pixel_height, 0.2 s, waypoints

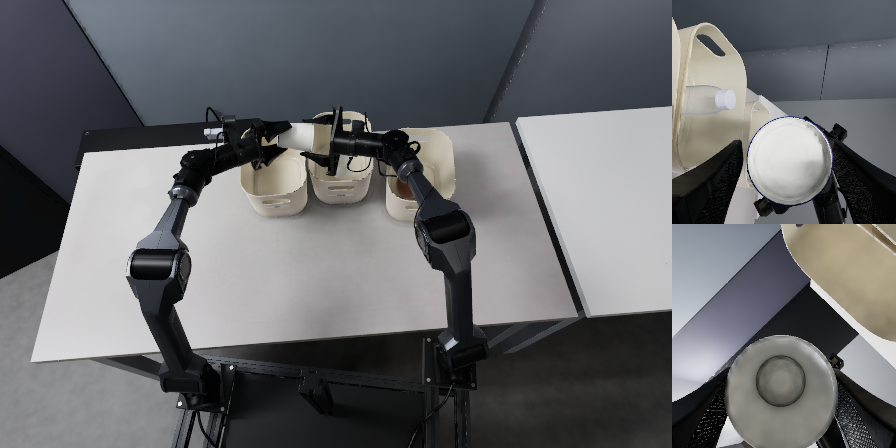R -83 785 651, -93 18 33, -11 71 -70, 72. L -143 773 645, 82 18 55, 21 -98 1, 70. Camera 1062, -2 89 46, 100 2 0

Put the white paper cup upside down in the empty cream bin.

R308138276500500500498 L284136289500500499495
